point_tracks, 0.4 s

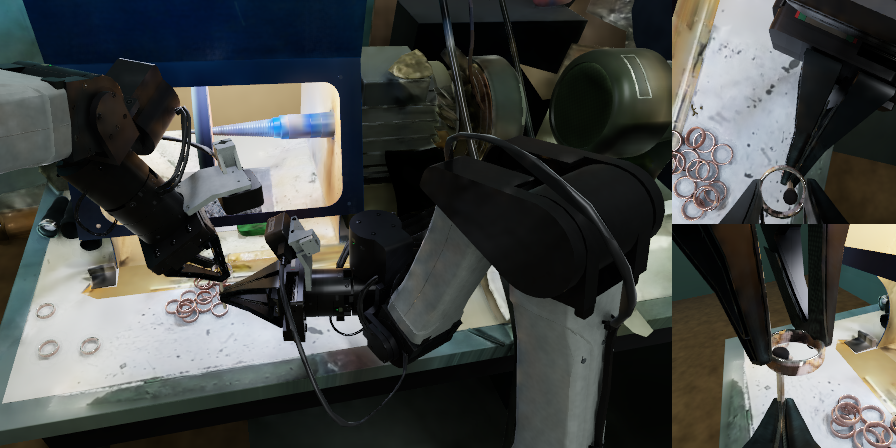R -124 85 566, -100 2 -1, -2 -58 81, 2. L -137 46 541, 41 57 71, 46 54 -70, 22. Camera 564, 7 -73 -68
0: (332.6, 292.3, 0.566)
1: (230.8, 301.5, 0.557)
2: (233.8, 288.5, 0.574)
10: (142.1, 201.0, 0.456)
11: (221.3, 275.9, 0.526)
12: (210.8, 253.7, 0.556)

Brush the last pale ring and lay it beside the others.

0: (319.4, 295.7, 0.562)
1: (218.7, 296.4, 0.565)
2: (223.5, 284.9, 0.581)
10: (141.7, 203.4, 0.457)
11: (214.4, 272.7, 0.537)
12: (209.2, 262.0, 0.551)
